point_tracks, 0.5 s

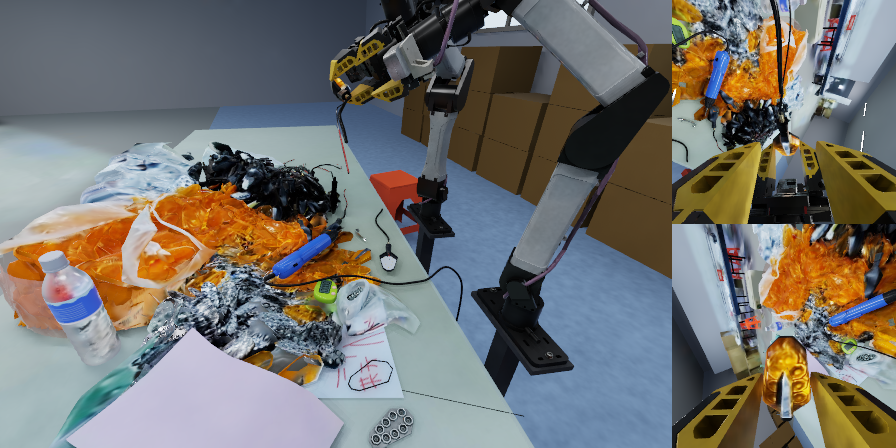R 12 -280 644, -79 61 7, 55 64 54, 46. L 60 -264 561, -83 36 43, -54 -70 -47, 56. Camera 503, -1 -87 -49
0: (388.6, 49.8, 0.635)
1: (333.0, 73.2, 0.626)
2: (350.3, 101.6, 0.661)
10: (434.3, 35.2, 0.510)
11: (358.9, 56.4, 0.543)
12: (379.9, 95.4, 0.579)

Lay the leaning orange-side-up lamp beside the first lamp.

0: (387.7, 45.5, 0.629)
1: (331.4, 67.8, 0.620)
2: (345.2, 93.2, 0.649)
10: (433.5, 32.6, 0.509)
11: (357.5, 50.9, 0.540)
12: (376.8, 90.7, 0.577)
